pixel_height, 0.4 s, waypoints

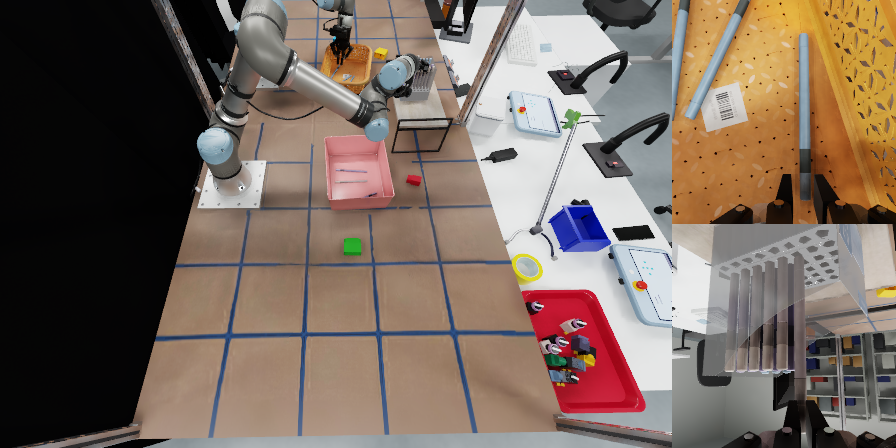R 305 657 1088, 44 34 83, -88 0 47, 7. L 15 950 1552, -13 94 -32, -93 0 38, 17. Camera 979, -1 87 49, 100 1 0

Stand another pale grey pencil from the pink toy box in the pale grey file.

R417061317500500500493 L340064023500500500501
